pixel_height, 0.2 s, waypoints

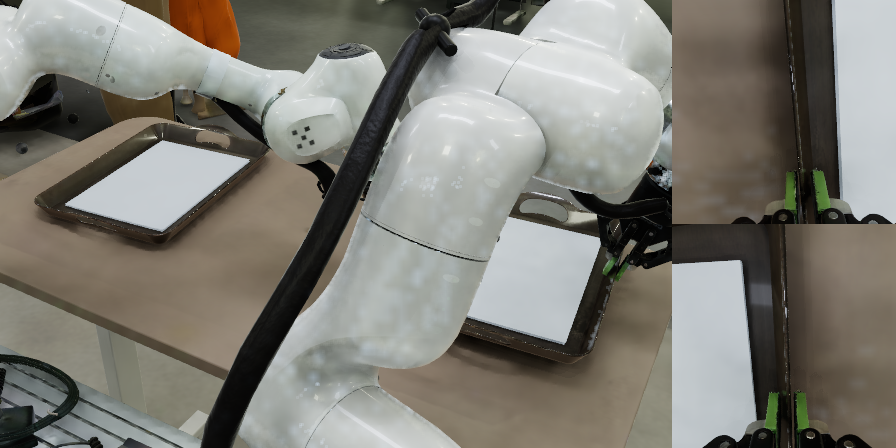R 424 663 970, -26 96 13, 85 29 -43, 9. L 117 660 972, 31 95 -5, 85 -30 -44, 9. Camera 704, 0 52 86, 100 0 0

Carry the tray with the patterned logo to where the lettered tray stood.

R620273036500499500491 L416271036501500501491
